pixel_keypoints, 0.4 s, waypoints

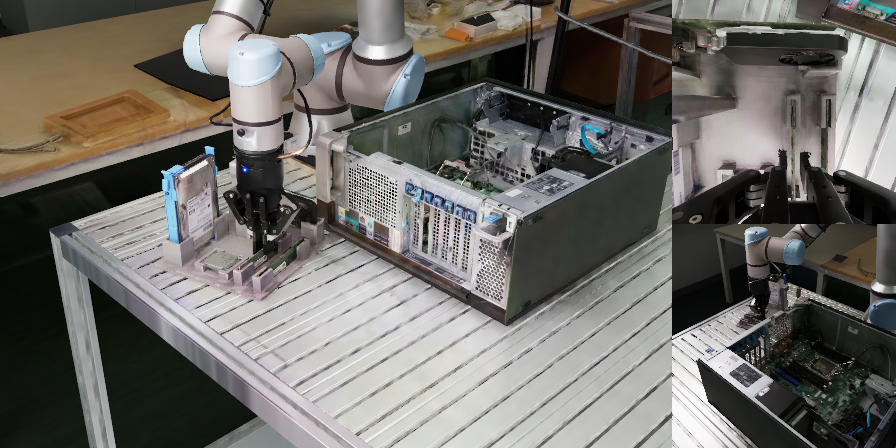R -117 32 1317, 0 88 48, 87 23 -43, 16. Camera 694, 0 -88 -47

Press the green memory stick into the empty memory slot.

R425438504420534502436541504
